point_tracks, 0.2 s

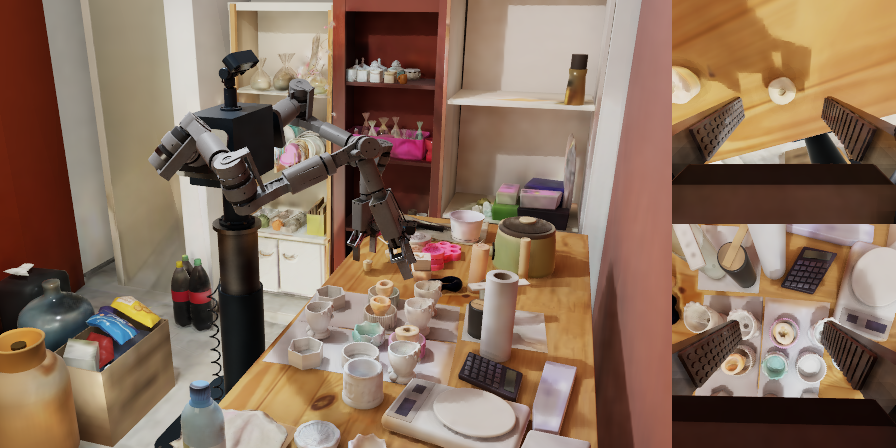R 179 111 1513, 39 89 24, -20 34 -92, 79. L 93 104 2057, 0 94 35, -63 27 -73, 79. Camera 851, 0 -94 -34
0: (392.0, 225.9, 1.484)
1: (412.1, 262.1, 1.559)
2: (408.4, 278.9, 1.467)
10: (365.4, 221.3, 2.015)
11: (355.4, 260.5, 2.021)
12: (373.5, 251.2, 2.094)

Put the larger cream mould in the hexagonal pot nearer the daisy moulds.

0: (392.3, 227.0, 1.487)
1: (411.9, 263.2, 1.563)
2: (408.4, 280.0, 1.470)
10: (366.8, 210.4, 2.011)
11: (356.7, 249.8, 2.016)
12: (374.9, 240.8, 2.089)
